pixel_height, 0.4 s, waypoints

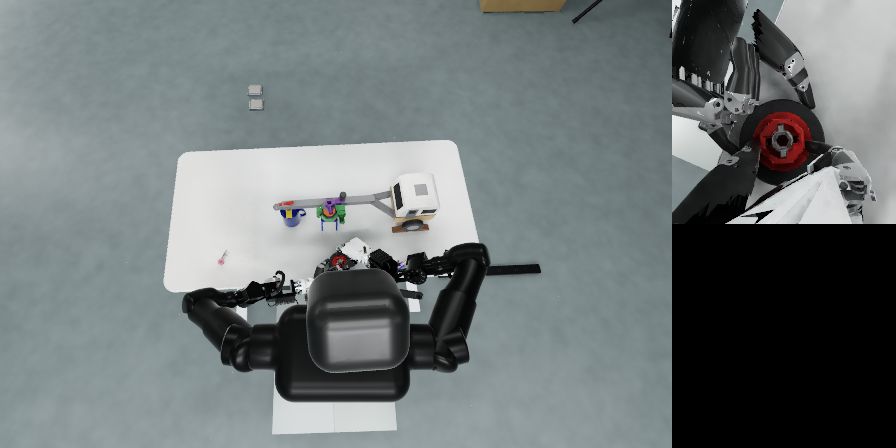R 34 1163 289, -45 87 -20, -40 0 92, 38, tips -17 114 200, -17 169 214, -29 117 165, -49 121 160, -70 124 156. L 23 1175 273, 44 50 75, 86 0 -51, 76, tips 17 83 205, 18 186 205, 30 114 158, 51 119 153, 72 125 149. Camera 1207, 1 94 35, 100 -1 0

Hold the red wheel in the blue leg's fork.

R340262044499516502462t500500500i500501500 L338266030500500500457t500501500i500500500m500500500
